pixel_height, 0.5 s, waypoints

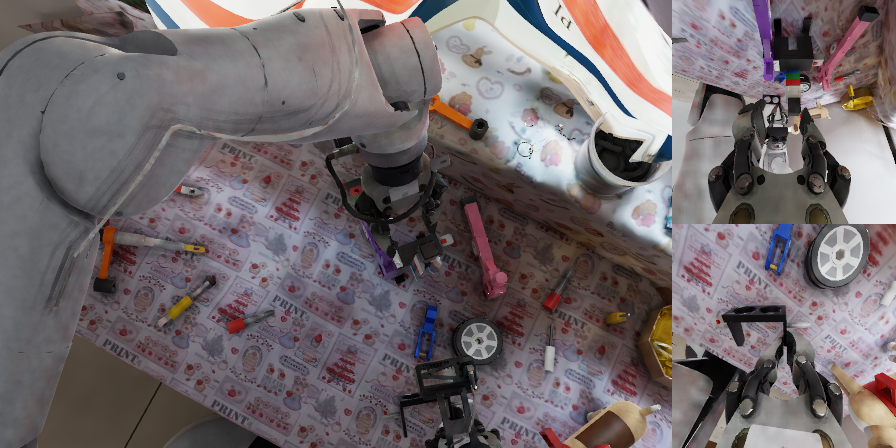R 150 980 -36, -6 93 36, 98 0 17, 4. L 87 862 192, 18 88 -44, 94 -1 35, 44. Camera 1030, 0 97 23, 100 0 0

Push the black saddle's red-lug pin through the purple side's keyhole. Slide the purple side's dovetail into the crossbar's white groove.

R453425050500500500496 L424231178497500499501
